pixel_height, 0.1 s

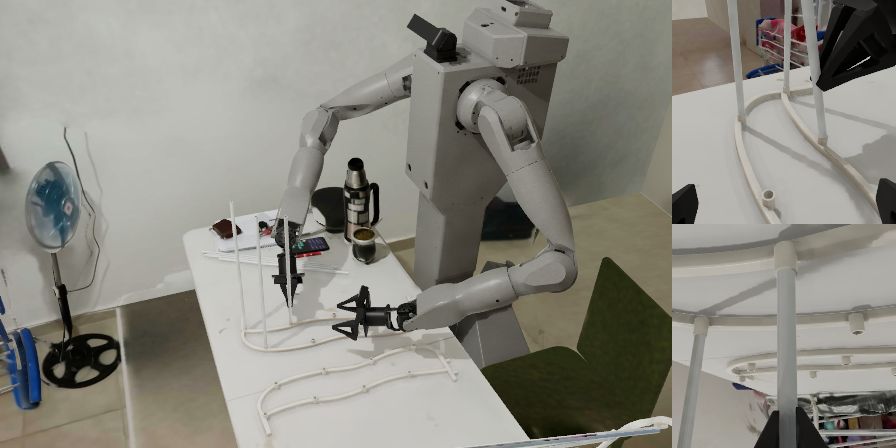R -143 1315 1483, 7 72 -69, 99 0 10, 8. L 7 1306 1415, -97 15 17, 17 0 99, 89. Camera 1421, 0 56 83, 100 0 0

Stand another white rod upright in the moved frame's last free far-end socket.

R290303101494500499492 L338317115500500500501
